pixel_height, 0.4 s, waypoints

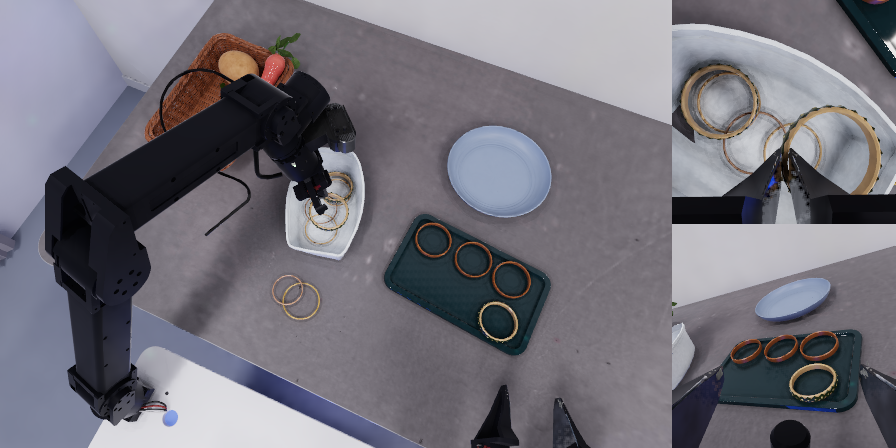R 262 646 -5, 13 18 97, 93 32 -18, 88. L -27 685 325, 35 93 -9, 32 -20 -93, 5. Camera 784, 0 93 36, 100 0 0

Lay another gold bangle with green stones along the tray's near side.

R531401138500500500501 L383223104501501498495
